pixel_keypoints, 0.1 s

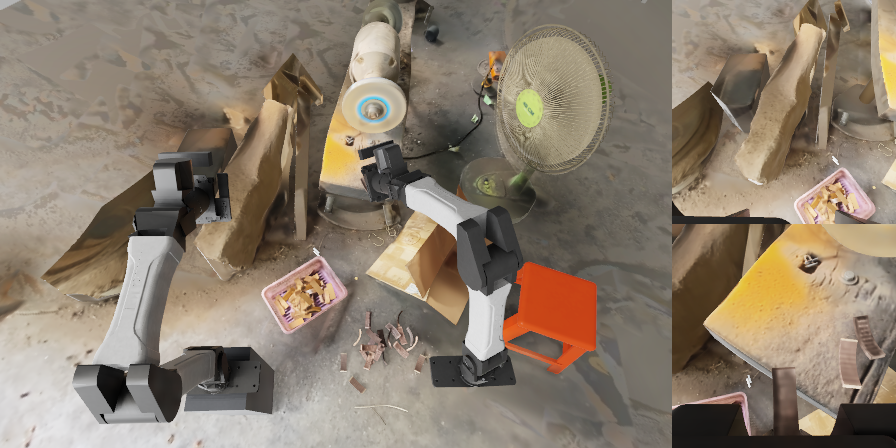R 108 -88 1041, -28 -18 94, 92 -33 21, 19. L -286 -33 816, -5 -31 95, 100 -2 4, 73. Camera 1402, 2 -49 -87

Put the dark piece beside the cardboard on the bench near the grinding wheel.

R558429514535425511541422508 L358503500396478500355479500
